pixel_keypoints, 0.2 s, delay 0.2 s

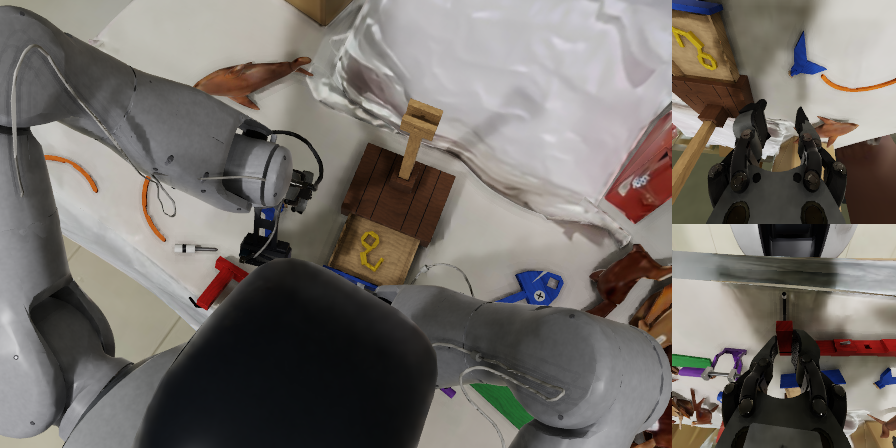R 25 212 1166, -7 35 94, -85 -51 13, 19. L -75 -54 1160, 14 5 99, -96 -23 15, 36. Camera 1221, 0 -23 -97

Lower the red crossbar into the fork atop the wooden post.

R576676439556702447545690442 L391371421427431419465426393
